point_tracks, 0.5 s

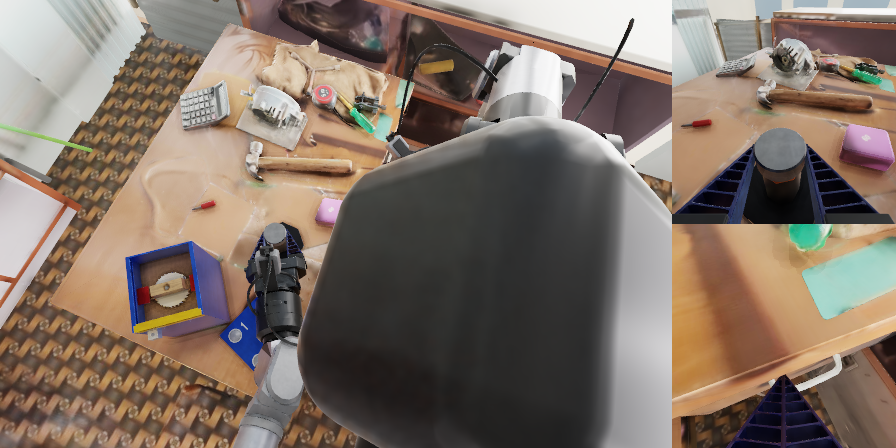R 133 -165 1073, -56 -27 78, 67 -70 24, 0. L -133 24 833, -14 -83 54, 99 -13 5, 50. Camera 889, 0 -32 -95
0: (413.7, 172.7, 0.980)
1: (380.7, 168.0, 1.071)
2: (385.2, 163.3, 1.076)
10: (278.2, 285.2, 0.768)
11: (291.2, 232.9, 0.835)
12: (259.3, 237.0, 0.831)

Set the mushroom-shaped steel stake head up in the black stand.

0: (407.7, 170.2, 0.981)
1: (375.0, 165.5, 1.072)
2: (379.5, 160.8, 1.076)
10: (279.3, 286.0, 0.779)
11: (282.4, 235.5, 0.844)
12: (269.7, 237.2, 0.843)
